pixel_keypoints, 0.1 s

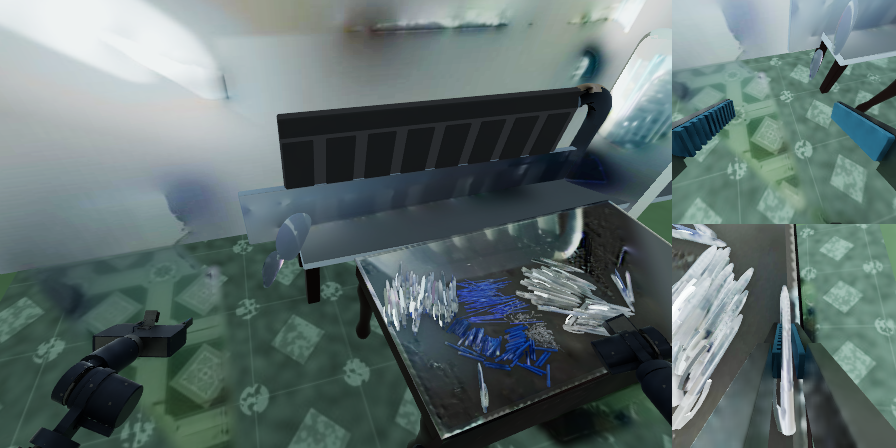R 781 347 851, 53 38 76, 28 76 -58, 9. L -426 251 822, -1 -2 100, 100 2 1, 92. Base. Camera 846, 2 -73 -68

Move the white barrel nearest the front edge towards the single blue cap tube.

R800685484788685483795696489 L308672500355646500315645500 B500500500
